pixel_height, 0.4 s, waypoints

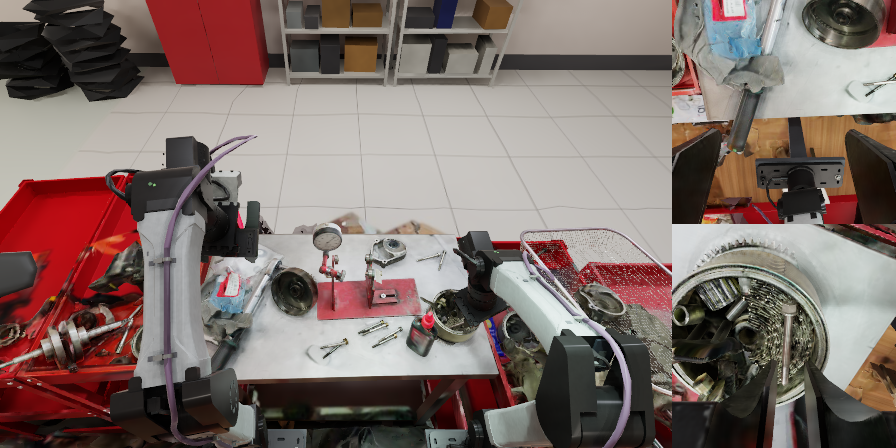R 308 739 345, 30 95 11, 33 0 -94, 19. L -203 519 370, 2 90 44, 100 -1 -2, 87. Camera 829, 0 76 65, 100 0 0

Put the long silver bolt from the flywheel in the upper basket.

R464323061500502499501 L229255310
